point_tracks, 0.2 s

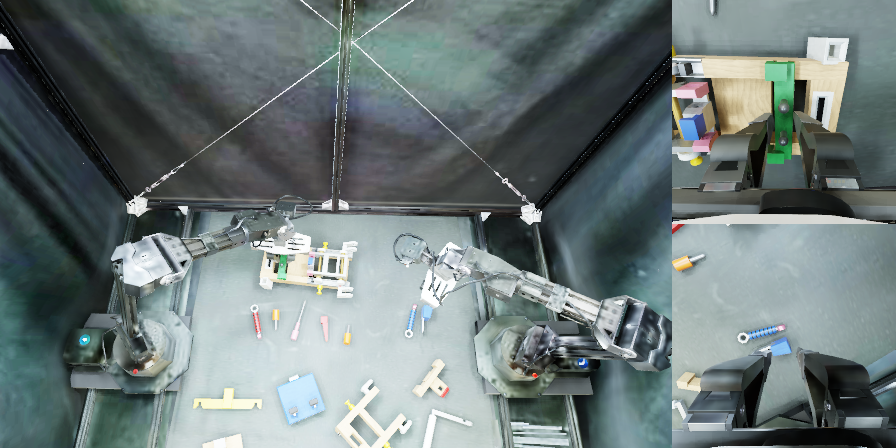R 222 147 1106, -20 33 92, 51 -77 38, 22. L -146 98 1260, -4 43 90, -100 -9 0, 18. Camera 1236, 3 -44 -90
0: (449.4, 273.9, 0.996)
1: (424.2, 292.2, 1.098)
2: (431.7, 278.1, 1.114)
10: (279.7, 242.5, 1.152)
11: (276.0, 259.2, 1.260)
12: (289.7, 260.5, 1.260)

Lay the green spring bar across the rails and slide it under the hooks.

0: (449.5, 273.9, 0.996)
1: (424.2, 292.3, 1.098)
2: (431.8, 278.1, 1.115)
10: (279.9, 242.7, 1.149)
11: (278.7, 259.6, 1.257)
12: (288.3, 260.6, 1.257)
